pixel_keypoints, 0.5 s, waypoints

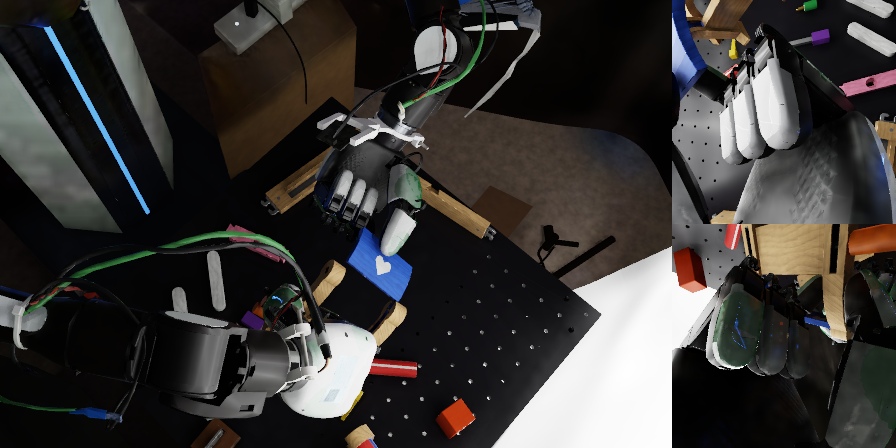R -33 90 777, 8 -64 77, -77 -53 -35, 15, tips 39 92 68, 39 52 73, 24 75 5, 40 72 -8, 55 70 -20. L 51 32 801, 29 90 -33, -63 43 64, 5, tips 18 -88 78, 18 -55 78, 14 -73 18, 31 -73 7, 48 -74 -3. Camera 913, 0 -41 -91

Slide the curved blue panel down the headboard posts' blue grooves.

R455756500477629496463615503 L512412494537558496549547499t500500500i500500500
